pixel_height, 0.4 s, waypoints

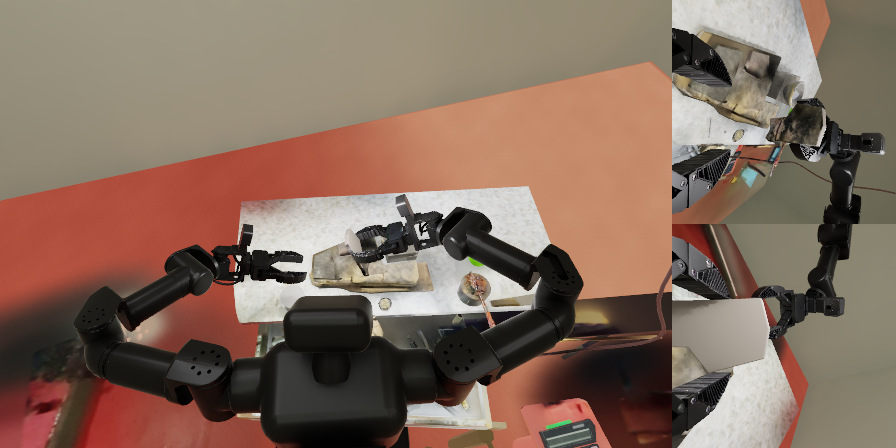R 27 1030 576, -93 37 -2, 11 34 93, 85. L -130 1072 532, 95 31 8, 21 -41 -89, 74. Camera 1214, -2 84 54, 100 3 0

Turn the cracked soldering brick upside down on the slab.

R358253150509489453481 L291267120505510554486
